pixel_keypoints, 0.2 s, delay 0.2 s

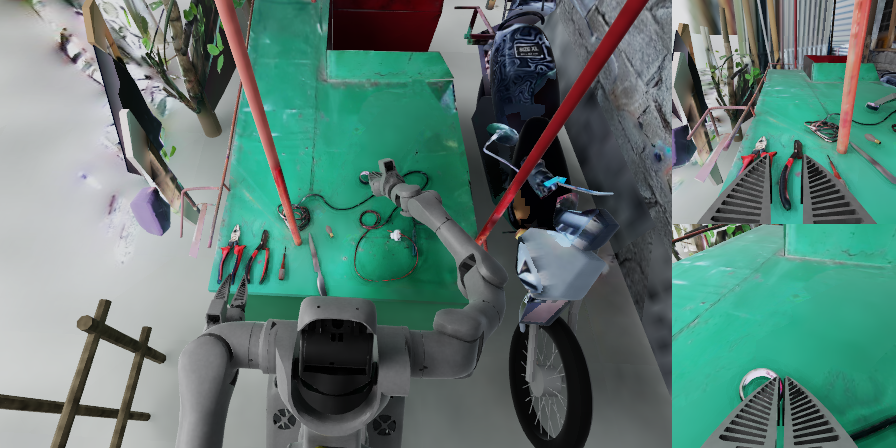R 137 -184 1531, -26 -33 91, 95 -28 17, 4. L -297 167 1217, 5 -65 76, 100 5 -2, 35. Camera 1291, 1 -48 -88

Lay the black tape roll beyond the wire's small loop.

R548439504534429504537428503 L392632500412584500392582500
